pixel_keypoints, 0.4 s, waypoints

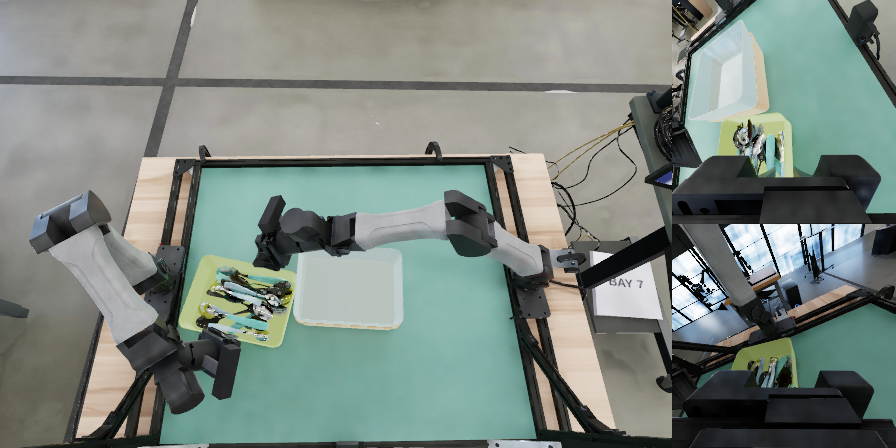R -184 87 961, -90 15 40, 20 -68 71, 26. L -233 265 888, 60 15 78, -20 98 -3, 26. Camera 1019, -1 -42 -91

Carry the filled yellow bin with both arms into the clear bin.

R462537512415557507423534512 L348685500
